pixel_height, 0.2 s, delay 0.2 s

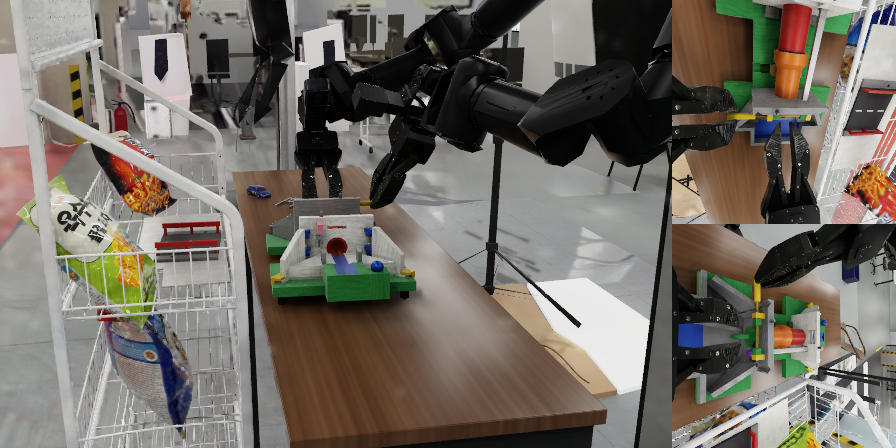R -22 345 1270, 10 60 -79, -99 0 -13, 18. L 70 326 1245, -39 84 38, -12 -45 88, 8. Camera 438, 0 29 96, 100 0 0

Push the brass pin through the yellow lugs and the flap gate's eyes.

R324206093500500500501 L373199112500500500492
